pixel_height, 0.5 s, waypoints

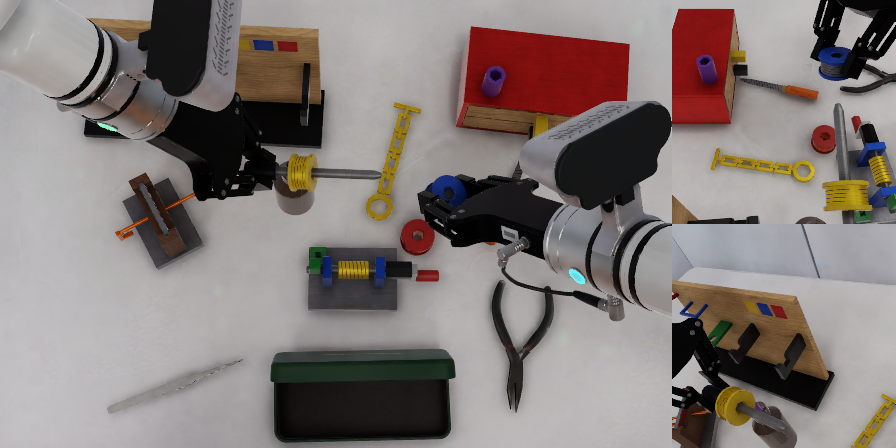R 95 775 235, -52 73 44, 83 31 47, 32. L -66 785 262, 50 87 -5, -11 0 -99, 16. Camera 916, 0 96 26, 100 0 0

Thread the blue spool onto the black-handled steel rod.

R453203144439585552468 L258169131500500500484
